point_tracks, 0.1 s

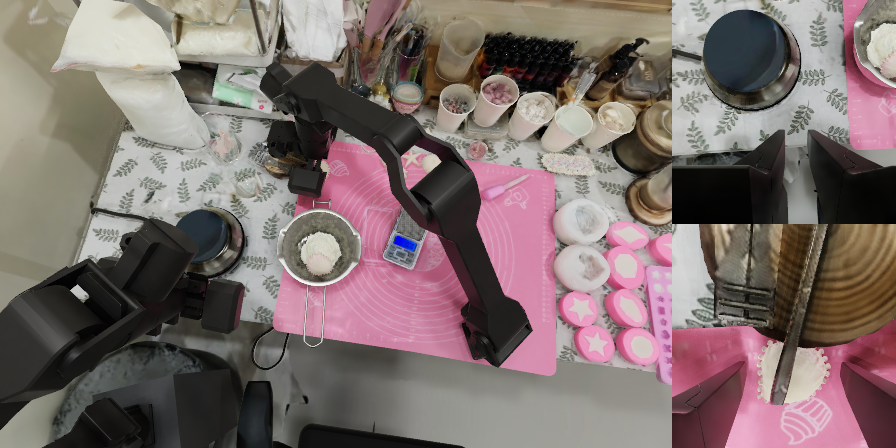R -37 -118 809, 1 32 95, 21 -93 31, 58. L -206 86 568, 7 -5 100, 98 18 -6, 14. Camera 742, -1 -32 -95
0: (314.5, 134.8, 0.695)
1: (313.6, 183.2, 0.797)
2: (322.2, 149.3, 0.821)
10: (146.0, 304.9, 0.448)
11: (203.5, 286.2, 0.567)
12: (181.0, 281.6, 0.569)

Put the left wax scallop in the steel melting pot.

0: (314.6, 135.0, 0.696)
1: (313.5, 183.4, 0.797)
2: (322.2, 149.4, 0.822)
10: (146.0, 304.8, 0.448)
11: (203.4, 286.0, 0.567)
12: (181.0, 281.5, 0.569)
